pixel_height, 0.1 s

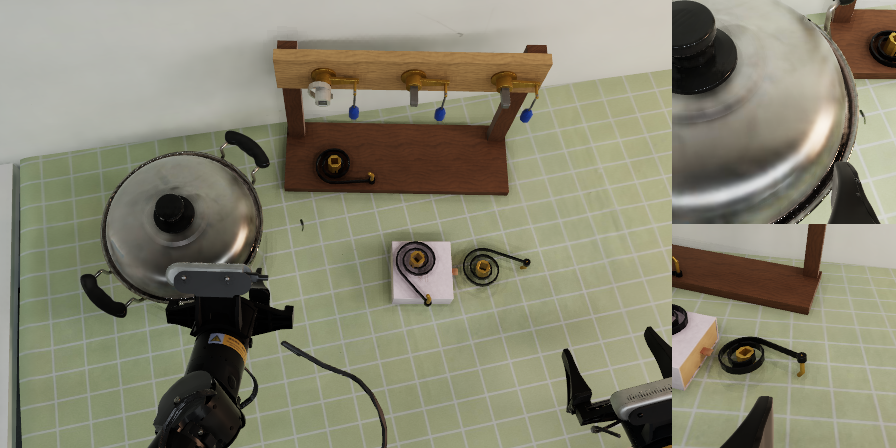R 347 834 131, -20 34 92, 97 -8 24, 100. L -117 788 211, 5 64 77, 100 -1 -5, 35. Camera 987, 0 94 34, 100 0 0

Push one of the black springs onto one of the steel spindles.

L265256198498498500499
